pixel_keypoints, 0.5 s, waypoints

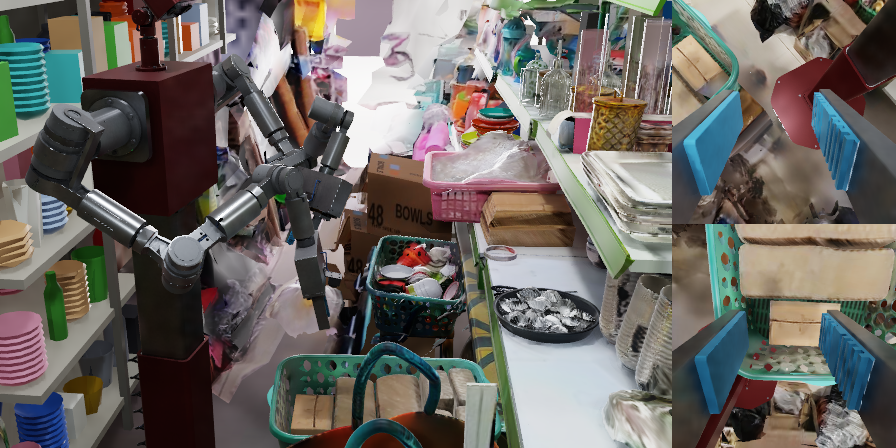R -26 191 1598, 20 92 34, 0 34 -94, 41. L -86 39 1783, -37 93 -6, -72 -25 65, 41. Base. Camera 792, 0 -94 -34

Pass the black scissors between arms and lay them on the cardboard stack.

R475560500488630498487648502 L482453500455521499471530501 B500524504
